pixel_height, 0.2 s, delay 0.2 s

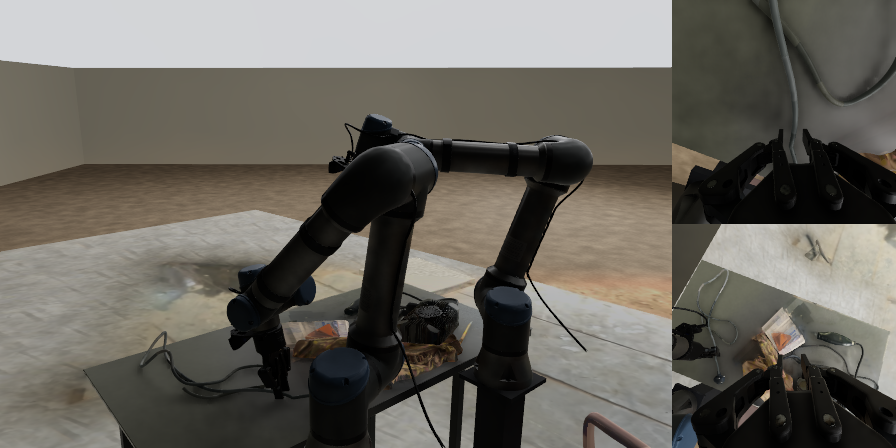R 30 360 1494, -28 94 20, 48 -5 88, 30. L -135 715 1174, 20 98 -7, 31 0 95, 32. Camera 743, 0 24 97, 100 0 0

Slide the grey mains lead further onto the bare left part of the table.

R346222383500500500501 L275358116501502502501
